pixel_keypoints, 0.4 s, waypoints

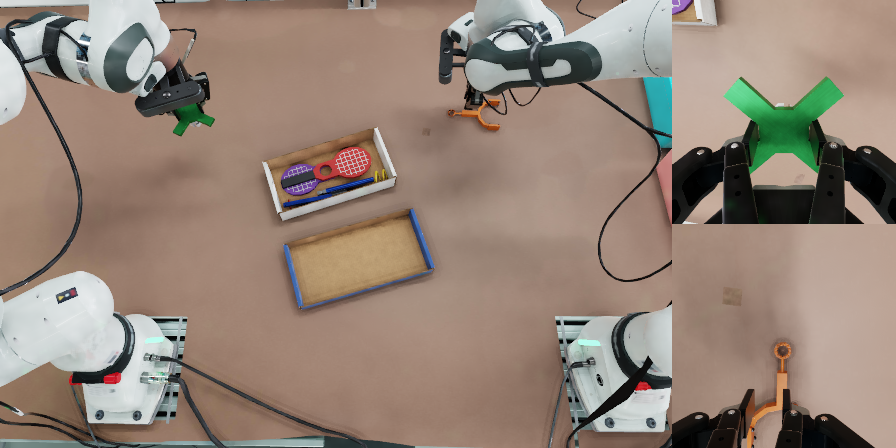R 329 -303 1104, 7 34 94, 12 -94 33, 28. L -326 -249 998, 4 34 94, -94 32 -7, 50. Camera 1036, -4 -33 -94

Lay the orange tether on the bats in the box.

R643292559630348553632321554 L334282500349336501361330499
